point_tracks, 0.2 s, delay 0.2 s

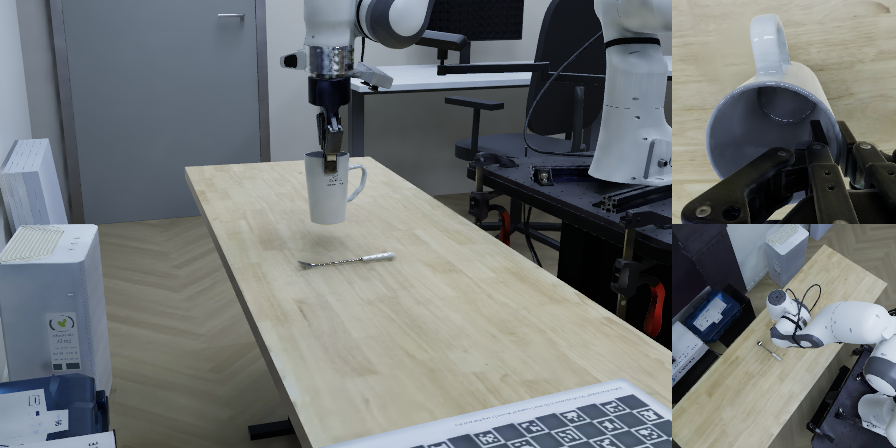R -11 -106 1449, 0 94 34, 18 33 -93, 13. Camera 466, 0 -96 -29
0: (329.4, 100.0, 1.408)
1: (328.4, 163.3, 1.464)
2: (331.4, 168.0, 1.434)

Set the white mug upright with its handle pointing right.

0: (385.9, 114.8, 1.264)
1: (377.4, 186.6, 1.307)
2: (387.6, 188.9, 1.296)
